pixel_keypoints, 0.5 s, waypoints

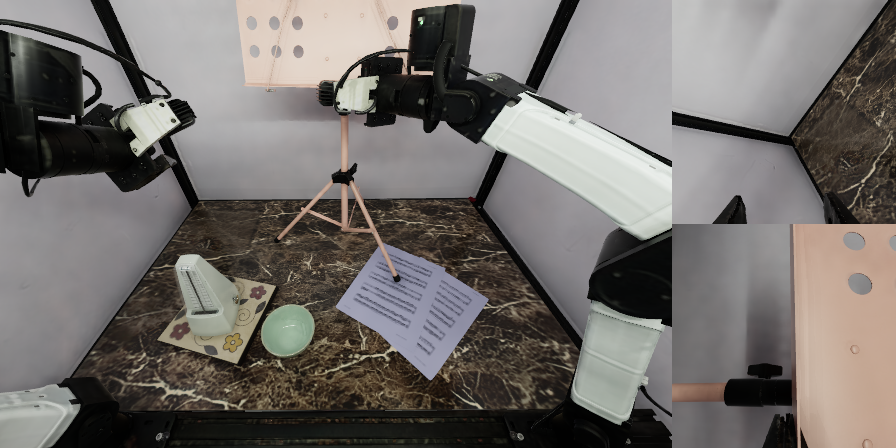R 31 -257 474, -57 -44 69, 2 -85 -53, 3. L -302 -126 423, 0 -28 96, 53 82 24, 44. Camera 580, -1 -76 -65

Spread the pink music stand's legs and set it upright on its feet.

R557315520511314508511299515 L259390499339416501311362498
